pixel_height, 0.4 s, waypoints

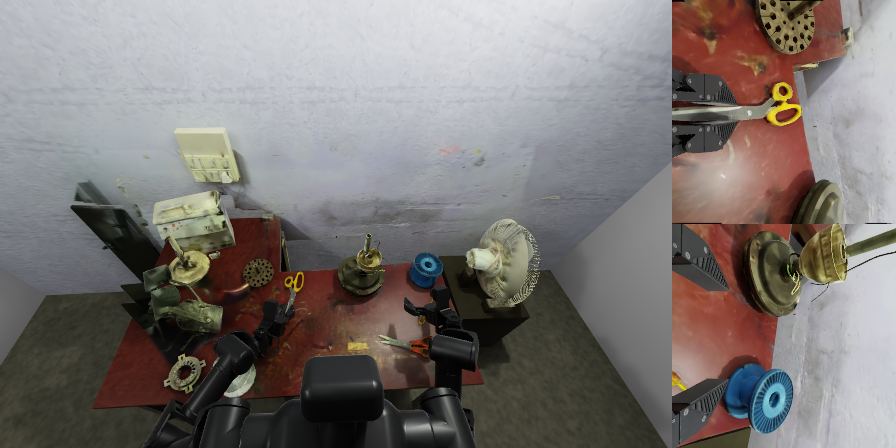R 352 1038 532, -24 59 77, 96 0 29, 108. L -174 1137 515, 18 64 75, 97 0 -23, 20. Camera 1160, 2 75 66, 100 -3 0

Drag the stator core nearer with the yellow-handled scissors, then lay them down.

L288308020499500500480
